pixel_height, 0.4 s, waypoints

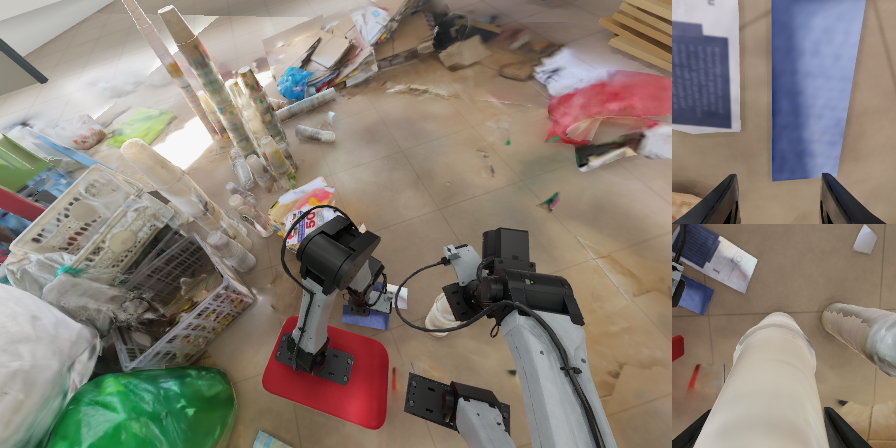R 181 586 129, -6 97 22, 97 -1 26, 50. L -55 873 180, -2 100 -1, -17 -2 -99, 41. Camera 964, -14 86 49, 99 16 0

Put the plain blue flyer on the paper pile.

R464298386504499503480 L362308074499500500501
